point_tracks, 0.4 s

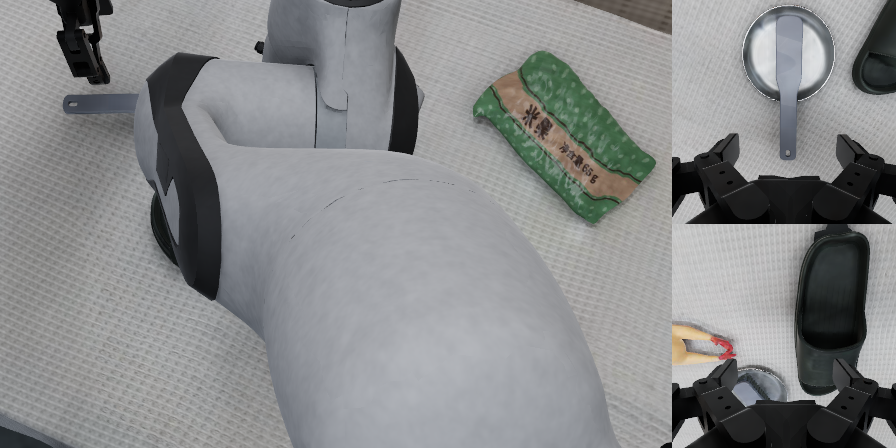R -42 -72 832, -15 28 95, -45 83 -32, 85. L -253 -195 901, 2 42 91, 8 90 -42, 85. Camera 884, 0 -42 -91
0: (308.0, 101.8, 0.718)
1: (318.1, 110.5, 0.849)
2: (268.5, 195.3, 0.816)
10: (66.2, -35.2, 0.792)
11: (98.9, 83.4, 0.879)
12: (103.0, 4.4, 0.923)

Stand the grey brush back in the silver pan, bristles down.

10: (64.6, -33.6, 0.794)
11: (95.6, 84.9, 0.880)
12: (99.6, 5.9, 0.924)
